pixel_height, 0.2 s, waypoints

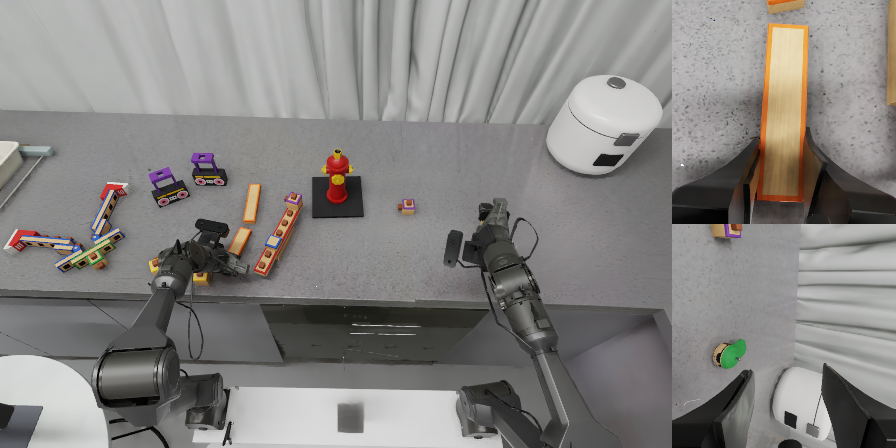R 313 670 458, 12 45 89, -2 -89 45, 50. L -260 853 456, 14 88 46, 96 0 -29, 31. Camera 870, 0 83 55, 100 0 0

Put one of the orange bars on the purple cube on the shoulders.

R484219200500500500501 L229261016500500500469
